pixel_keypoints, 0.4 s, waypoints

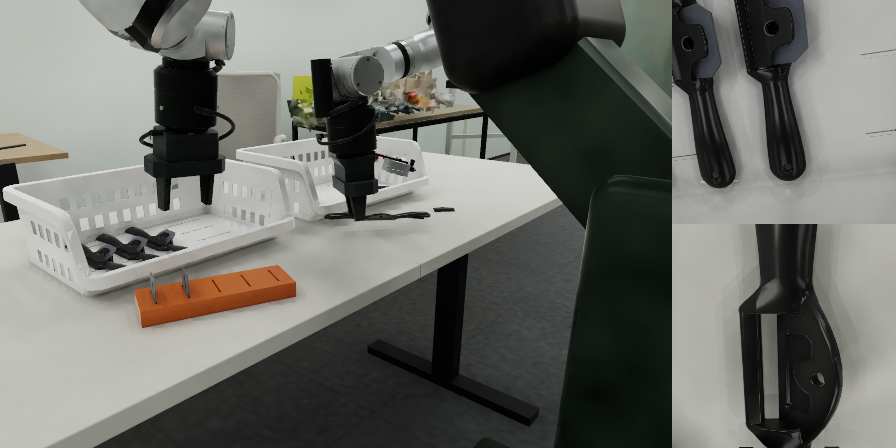R 36 -21 968, 7 96 27, 25 25 -94, 20. L -230 -40 805, -10 93 35, 76 -16 63, 58. Camera 307, 0 -95 -30

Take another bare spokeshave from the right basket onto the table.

R499405439506504433506508451 L352345501375457503326466499
